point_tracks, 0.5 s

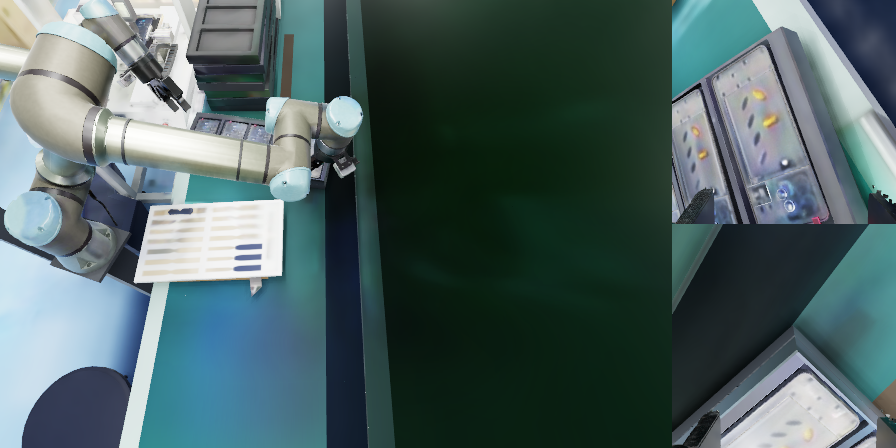R -44 -174 990, -20 16 97, -81 52 -25, 88. L -481 -357 1071, 45 64 62, -69 -20 70, 88. Camera 915, 1 -42 -91
0: (328.1, 148.6, 0.874)
1: (335.8, 155.2, 1.004)
2: (305.2, 172.9, 0.976)
10: (152.8, 75.3, 0.996)
11: (176.4, 110.8, 1.109)
12: (189.4, 109.6, 1.034)

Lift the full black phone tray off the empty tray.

0: (323.8, 149.8, 0.903)
1: (335.5, 161.3, 1.031)
2: (305.6, 178.5, 1.004)
10: (161.2, 83.7, 1.020)
11: (183.0, 117.4, 1.133)
12: (196.6, 117.2, 1.059)
